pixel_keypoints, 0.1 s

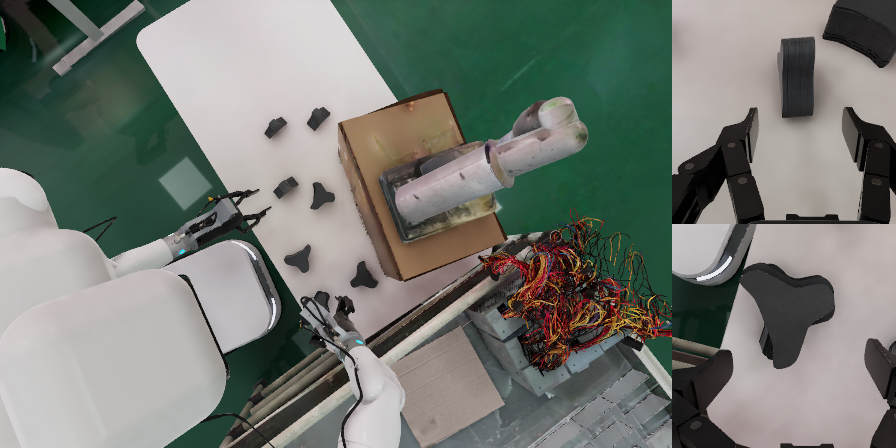R -24 242 1098, -25 -12 96, 63 -77 6, 86. L -215 -70 1168, 71 -45 55, 57 82 -6, 58. Camera 1220, 0 -8 -100

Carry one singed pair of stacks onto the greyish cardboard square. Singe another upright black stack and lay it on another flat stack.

R501649527479646525501605524 L396488509438479506422444506
